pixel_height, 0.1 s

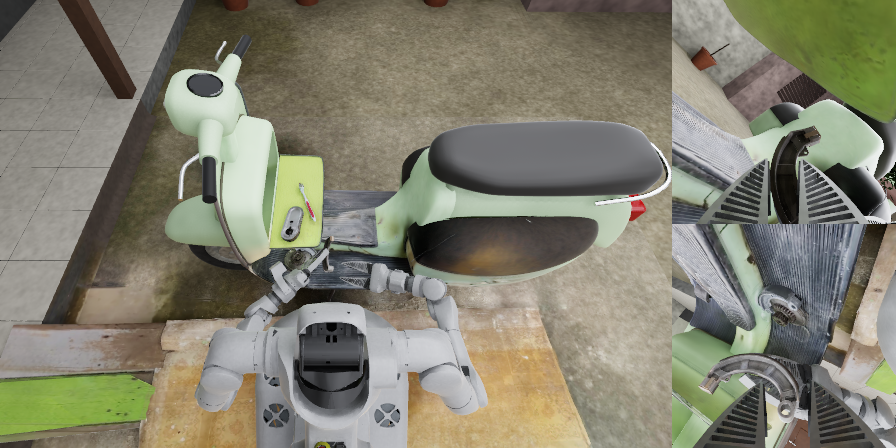R 41 1244 581, -88 32 34, -15 50 -85, 44. L -42 1248 662, 71 -13 70, 35 -80 -50, 28. Camera 1423, 0 84 54, 100 -1 0

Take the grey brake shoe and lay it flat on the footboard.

R345271180505498497501 L324253173500499503493
